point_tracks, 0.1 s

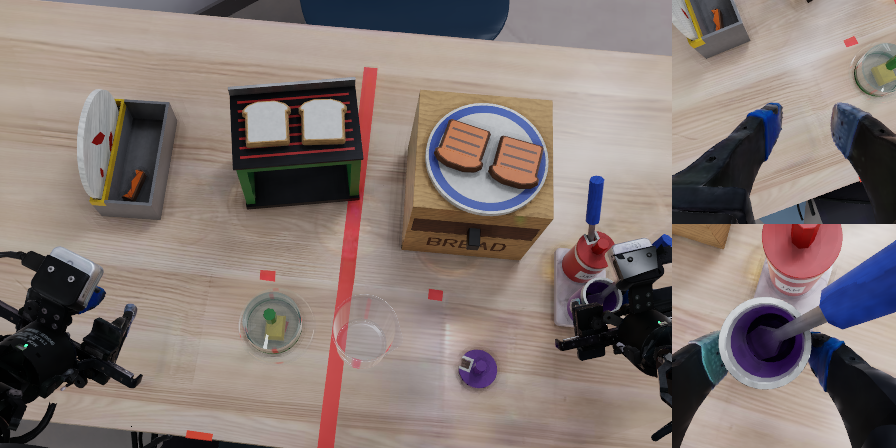R 305 92 840, -12 -21 97, 98 -21 7, 45. L -227 82 737, 31 -33 89, 89 43 -15, 31. Camera 899, 0 -34 -94
0: (653.1, 340.6, 0.724)
1: (570.7, 308.4, 0.838)
2: (623.2, 296.5, 0.843)
10: (34.0, 362.0, 0.629)
11: (135.6, 315.0, 0.733)
12: (93.3, 292.6, 0.740)

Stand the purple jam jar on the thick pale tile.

0: (653.7, 339.8, 0.731)
1: (589.9, 303.0, 0.846)
2: (606.1, 299.5, 0.847)
10: (34.0, 361.9, 0.629)
11: (135.7, 315.1, 0.733)
12: (93.1, 292.4, 0.741)
